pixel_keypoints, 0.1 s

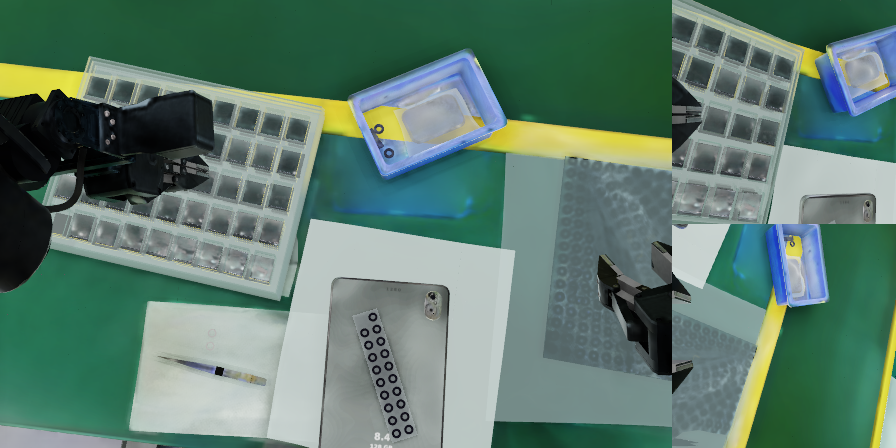R 274 40 768, -15 -44 89, 97 -23 5, 44. L -149 -53 852, 47 11 88, 4 99 -14, 2. Camera 912, 0 -22 -97

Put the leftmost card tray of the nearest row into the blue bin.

R860674500761577500831551500 L338373500414406502412382500
